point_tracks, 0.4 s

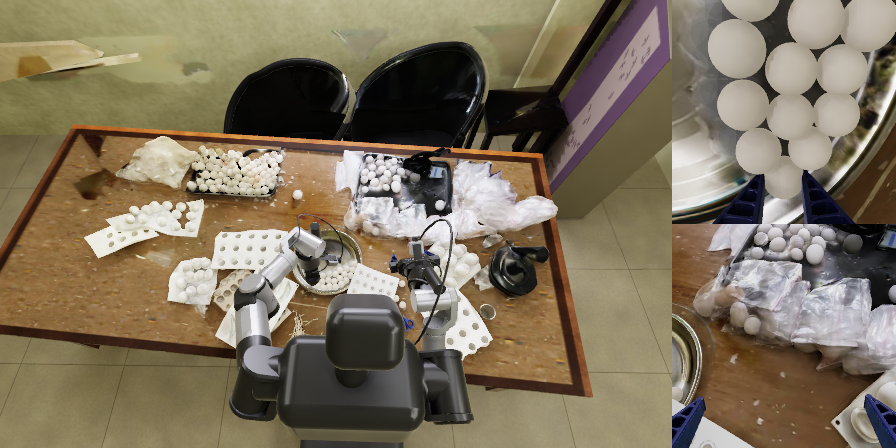R 257 102 1296, -10 -45 89, 99 -16 4, 103. L -96 234 1472, 7 62 78, 25 75 -61, 24. Camera 1426, -2 -48 -88
0: (418.9, 272.0, 1.190)
1: (391.5, 255.6, 1.294)
2: (425.6, 250.1, 1.298)
10: (308.4, 266.5, 1.378)
11: (313.4, 286.8, 1.459)
12: (311.1, 277.5, 1.486)

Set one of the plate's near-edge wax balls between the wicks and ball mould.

10: (308.3, 266.1, 1.374)
11: (313.2, 285.7, 1.457)
12: (311.2, 277.8, 1.480)
